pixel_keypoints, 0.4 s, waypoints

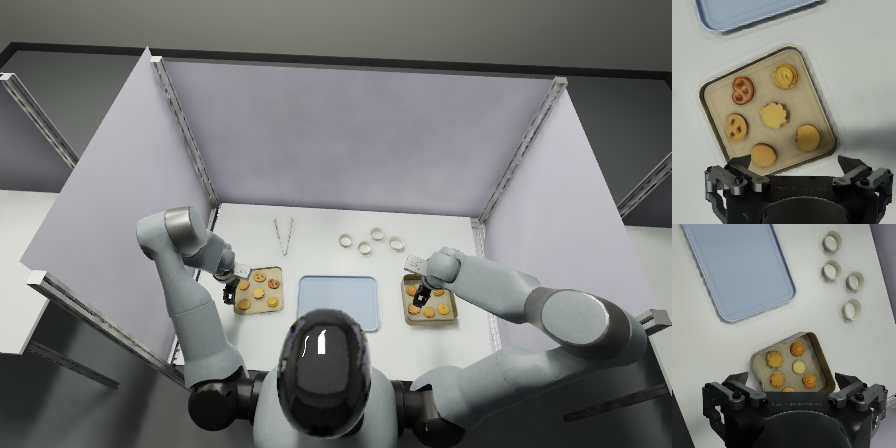R 259 190 1198, -1 28 96, 38 -89 26, 102. L -342 240 1398, 3 48 88, -27 85 -45, 102. Camera 1387, 1 -56 -83

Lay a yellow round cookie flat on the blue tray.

R593584500577619500589565500 L401588522399631514416588518
